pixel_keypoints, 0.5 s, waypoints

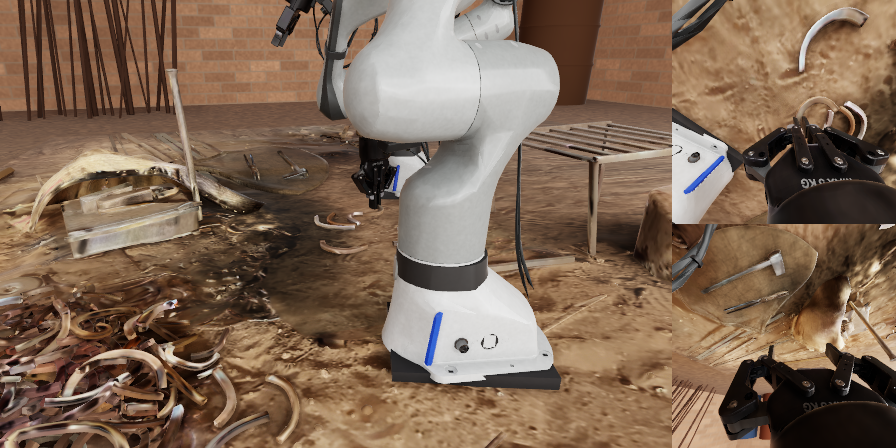R -168 -503 1287, -50 80 32, -4 35 -94, 88. L 96 -51 1123, 4 94 34, -78 24 -58, 10. Camera 383, 0 -94 -35

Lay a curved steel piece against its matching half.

L537410505534482509540479504
